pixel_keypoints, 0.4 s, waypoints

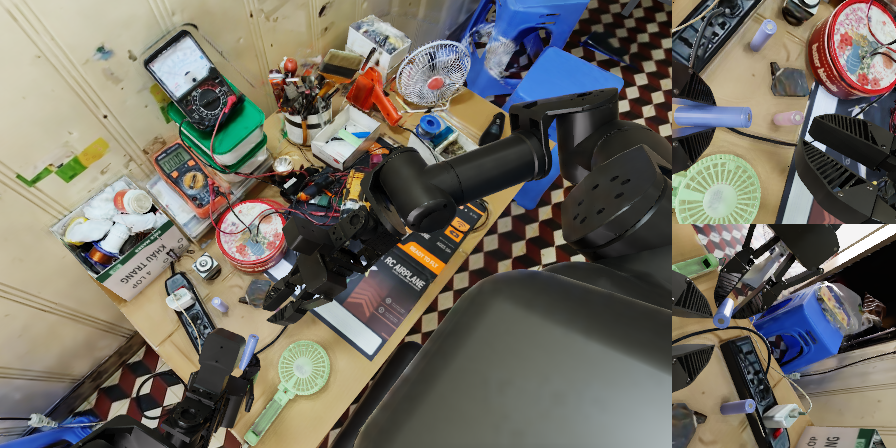R -108 155 709, -71 64 30, -35 -69 63, 22. L -162 244 719, 12 -11 99, 93 35 -8, 18. Camera 856, 0 -39 -92

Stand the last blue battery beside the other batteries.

R474530502426610482424576507 L377728524409659511399656509
